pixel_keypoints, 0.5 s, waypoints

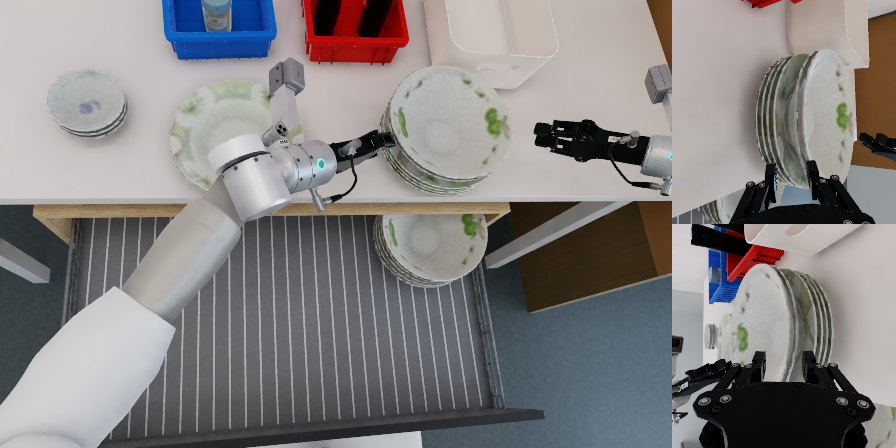R 317 -136 751, -85 -25 46, 39 28 88, 32. L 64 -114 726, 61 -24 76, 68 -32 -65, 29. Camera 728, 17 -32 -93

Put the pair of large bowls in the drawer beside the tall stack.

R793372499705342501706363496 L486351472555327466528351474
